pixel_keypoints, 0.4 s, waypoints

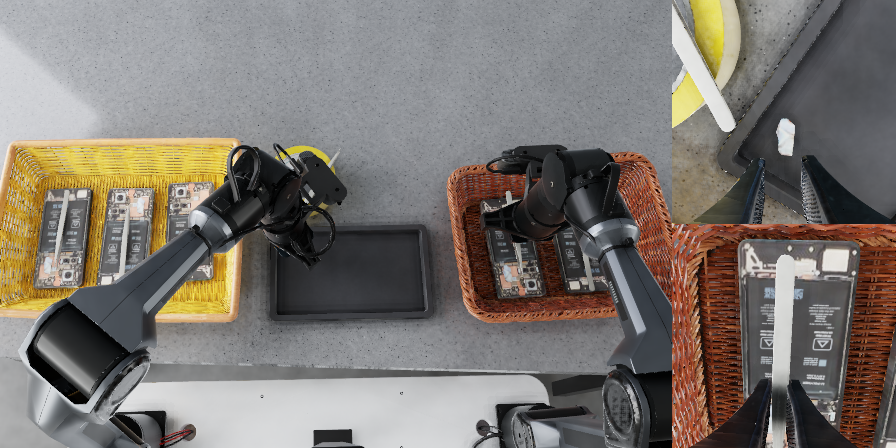R 269 14 843, -3 31 95, 100 -5 5, 8. L -68 22 854, 4 29 95, 60 76 -26, 21. Camera 861, 1 -35 -94

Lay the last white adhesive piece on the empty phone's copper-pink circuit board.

R710467523673511519687510519 L449489505466543503450510505
